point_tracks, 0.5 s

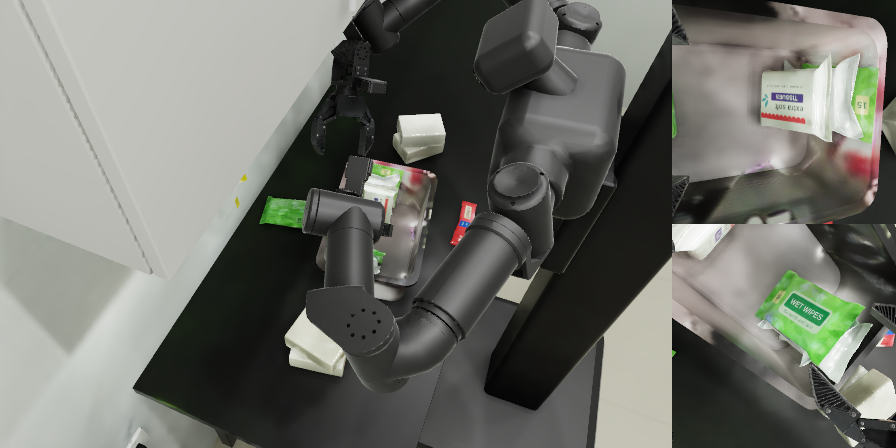R 7 -146 1313, -8 97 25, -87 5 -48, 107. L 65 7 1245, 23 8 97, 96 17 -24, 87. Camera 1167, 1 -60 -80
0: (343.3, 110.3, 1.283)
1: (361.9, 162.2, 1.344)
2: (314.7, 161.9, 1.282)
10: (354.5, 222.8, 1.129)
11: (388.7, 231.2, 1.232)
12: (342.4, 223.0, 1.258)

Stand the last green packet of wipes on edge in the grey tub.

0: (321.1, 135.8, 1.304)
1: (333.1, 173.0, 1.412)
2: (301.1, 190.2, 1.321)
10: (363.3, 281.9, 1.031)
11: (384.9, 273.9, 1.156)
12: (325.0, 279.5, 1.145)
